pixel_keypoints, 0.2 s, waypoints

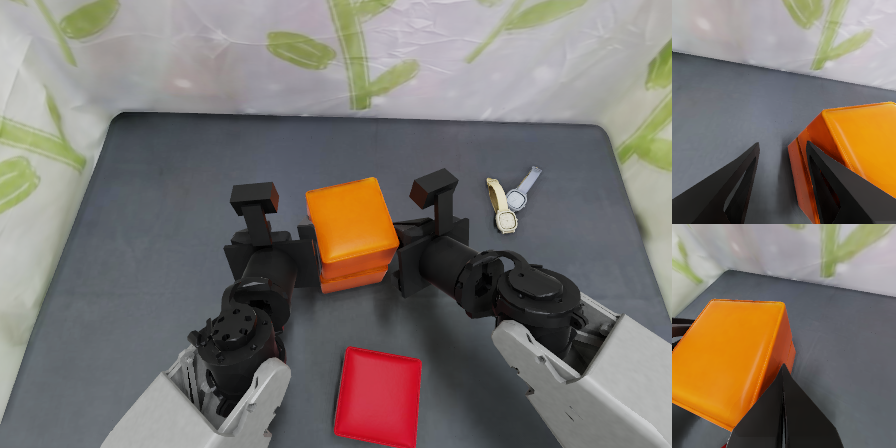R 75 10 477, -49 -34 80, 86 -35 37, 0. L -67 4 477, 6 -53 85, 99 -8 -12, 54. Base. Camera 552, 1 -39 -92

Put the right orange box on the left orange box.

R625571501546521490557512493 L424595506477505501423510509
